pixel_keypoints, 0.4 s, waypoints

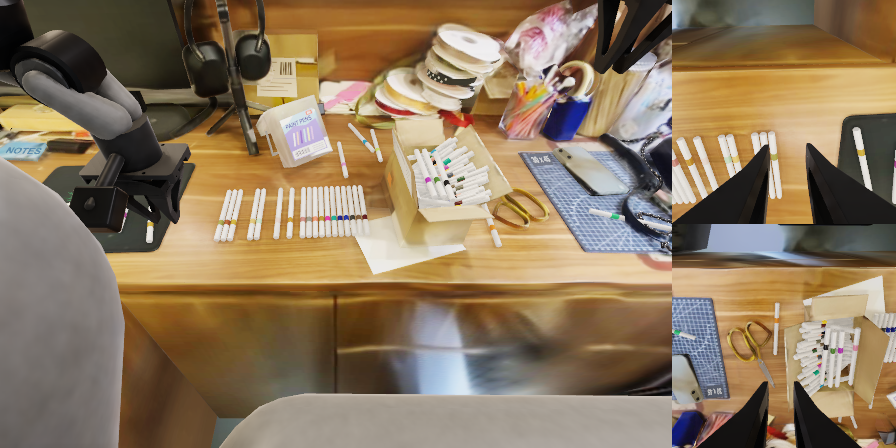R 269 -159 321, 0 70 71, -100 0 1, 15. L -231 -13 447, 0 70 71, -100 0 0, 23. Base. Camera 441, 0 -70 -71

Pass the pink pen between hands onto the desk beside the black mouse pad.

R868081499797255500755255500 L291369497316486500345487500 B519501499
